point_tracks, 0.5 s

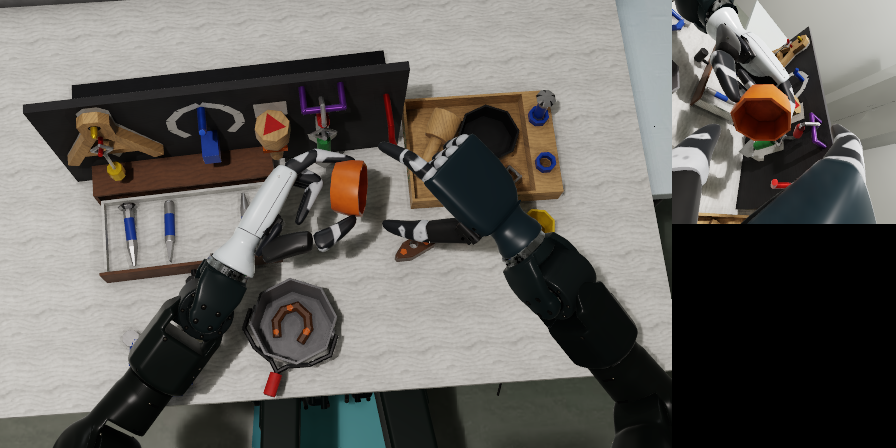R 59 -52 1033, -89 -21 41, -7 -83 -56, 90, tips -2 32 200, 4 136 199, -12 80 139, -35 88 135, -57 99 133. L 17 -42 1071, 99 -4 -14, -2 -98 18, 63, tips -18 65 176, -8 178 172, 5 111 123, 28 117 119, 51 127 115. Camera 1231, 0 -30 -95
0: (486.1, 199.4, 0.984)
1: (388.6, 218.8, 1.063)
2: (385.4, 137.6, 1.002)
3: (-0.002, 0.032, 0.200)
4: (0.004, 0.136, 0.199)
5: (-0.012, 0.080, 0.139)
6: (-0.035, 0.088, 0.135)
7: (-0.057, 0.099, 0.133)
10: (252.7, 194.0, 1.088)
11: (349.2, 155.8, 1.078)
12: (350.6, 222.9, 1.063)
13: (-0.018, 0.065, 0.176)
14: (-0.008, 0.178, 0.172)
15: (0.005, 0.111, 0.123)
16: (0.028, 0.117, 0.119)
17: (0.051, 0.127, 0.115)

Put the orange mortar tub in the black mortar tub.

0: (484.1, 199.8, 0.985)
1: (387.0, 220.6, 1.066)
2: (383.4, 136.4, 1.002)
3: (-0.003, 0.033, 0.200)
4: (0.004, 0.135, 0.199)
10: (253.6, 194.9, 1.089)
11: (350.4, 174.8, 1.076)
12: (351.0, 206.0, 1.069)
